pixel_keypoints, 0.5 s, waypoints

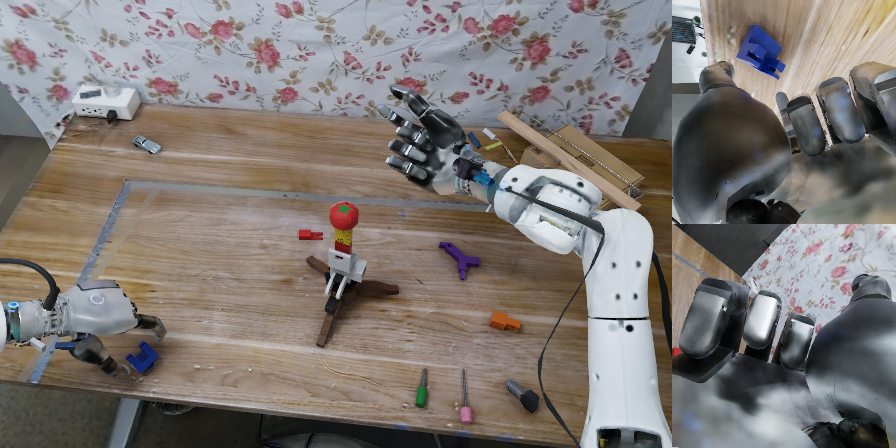R 78 -178 772, -62 -79 3, 24 -23 -94, 52, tips 26 -128 249, 26 -192 248, 29 -143 144, 51 -138 138, 63 -148 117. L -332 215 878, 8 64 76, 61 -64 47, 59, tips -50 136 232, -48 206 231, -14 157 133, 6 159 130, 23 168 117. Camera 891, 0 -60 -80

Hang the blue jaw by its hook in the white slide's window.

R603415500545336503562302497t500500500i500501500 L275642539321667535283722534t500500500i500500500m500500500r500500500
